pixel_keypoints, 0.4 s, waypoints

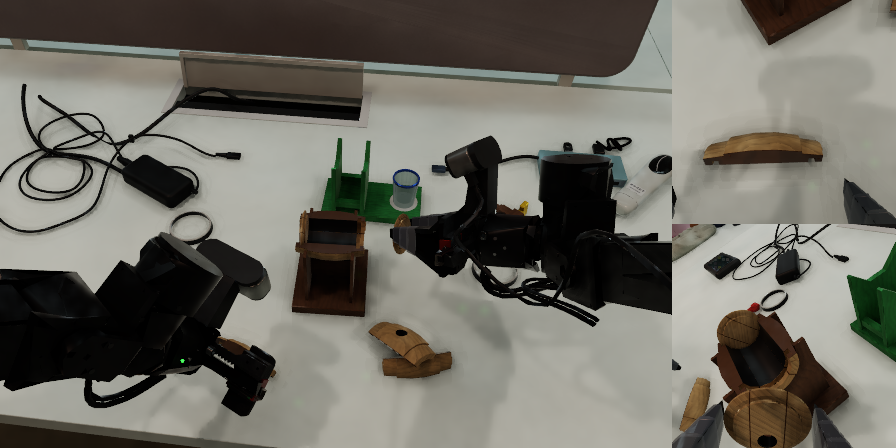R 82 7 665, -85 -10 51, 52 -23 82, 46. L -118 138 637, 30 25 92, 83 40 -38, 87. Camera 611, 0 -69 -73

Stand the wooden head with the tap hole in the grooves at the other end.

R662509526545506487557469479 L329679501432728500354655502
